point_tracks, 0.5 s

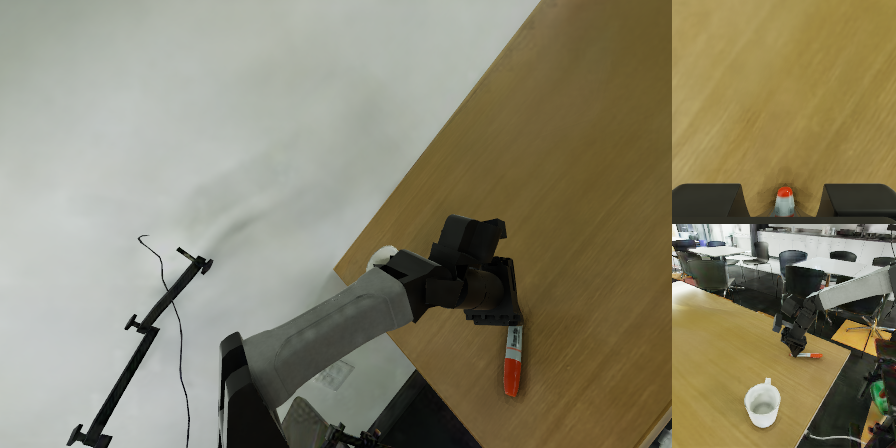R 292 159 522, 76 19 62, 65 -20 -74, 14. Camera 547, -71 -54 -46
0: (478.1, 321.1, 0.448)
1: (502.7, 320.5, 0.535)
2: (524.7, 321.0, 0.510)

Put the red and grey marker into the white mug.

0: (447.9, 310.2, 0.436)
1: (481.8, 304.8, 0.520)
2: (494.2, 304.8, 0.505)
